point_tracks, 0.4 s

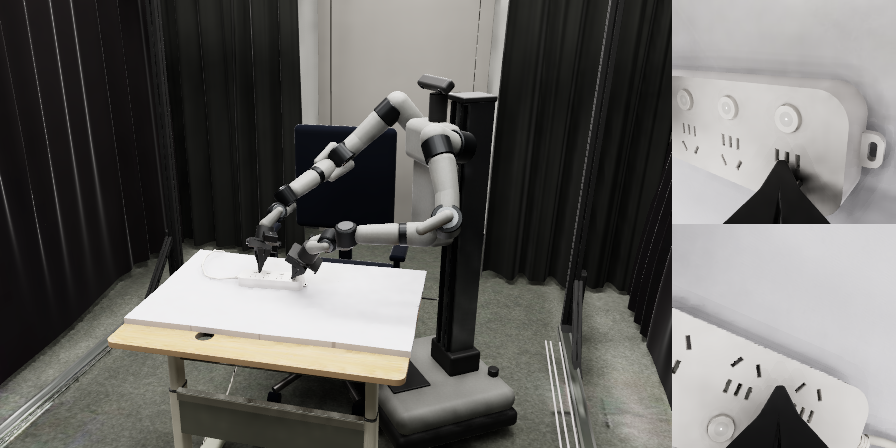R -236 141 1844, -11 97 -21, -94 -17 -30, 0. L -131 159 1824, -46 67 58, 84 53 5, 0. Camera 816, 0 -94 -34
0: (265.2, 231.6, 1.869)
1: (263.3, 269.6, 1.847)
2: (257.0, 268.7, 1.841)
10: (310.3, 250.4, 1.754)
11: (296.2, 277.4, 1.824)
12: (290.7, 274.0, 1.823)

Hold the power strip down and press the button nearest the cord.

0: (262.6, 225.4, 1.872)
1: (260.7, 263.3, 1.850)
2: (254.4, 262.4, 1.844)
10: (310.6, 251.2, 1.756)
11: (297.1, 278.4, 1.826)
12: (291.6, 275.0, 1.825)
